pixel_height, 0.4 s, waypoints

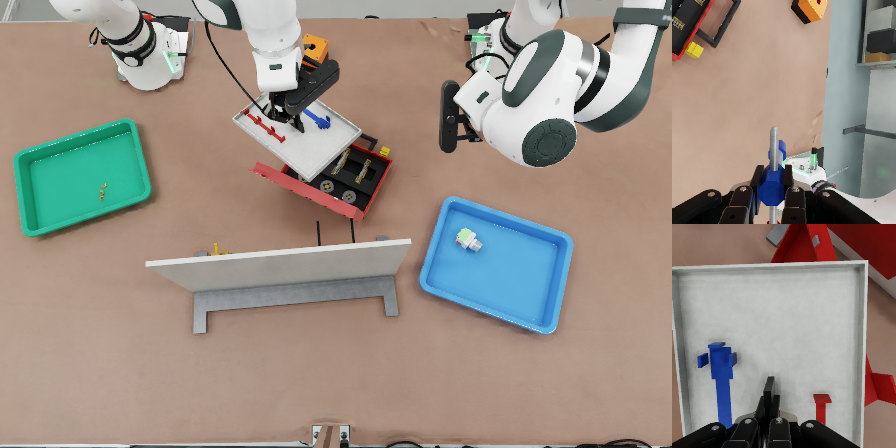R -99 780 509, 6 99 -11, -68 -5 -73, 7. L 259 747 533, -4 70 71, -5 -71 70, 21. Camera 1043, -1 94 33, 100 1 0

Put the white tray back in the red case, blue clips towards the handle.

R337156116493469501493 L466101295500500500479
